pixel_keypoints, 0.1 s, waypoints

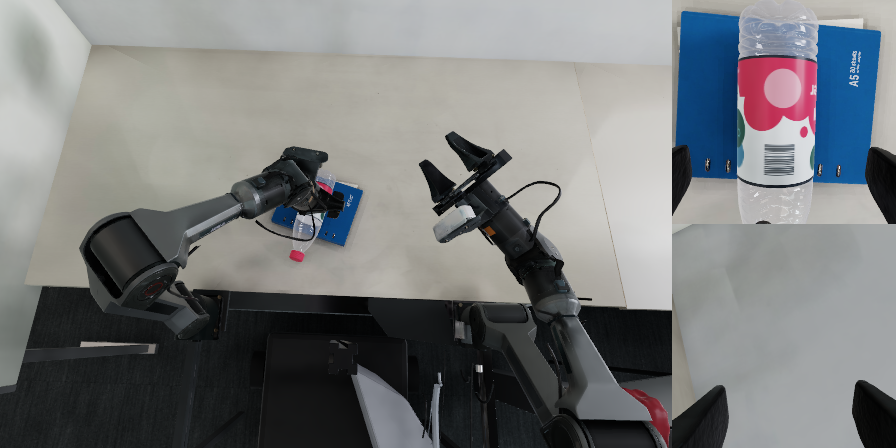R 171 -115 608, -62 -77 15, 37 -45 -81, 67. L -56 -50 815, 10 9 99, 96 24 -12, 99. Camera 878, 1 -29 -96

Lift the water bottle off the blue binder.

R646475517583420520607375526 L469461567503480558455462558
